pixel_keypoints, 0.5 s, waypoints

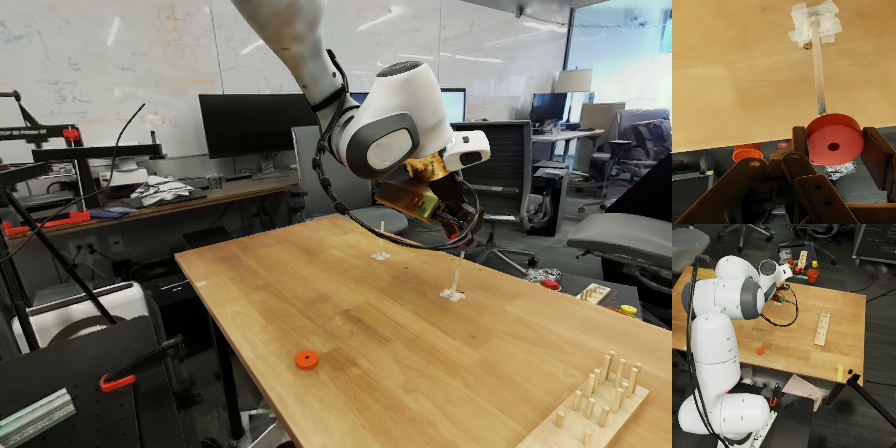R 244 24 654, 44 72 53, -48 -31 82, 35. Camera 367, -5 -95 -30

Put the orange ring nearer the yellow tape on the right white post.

R608463512629533535620527490
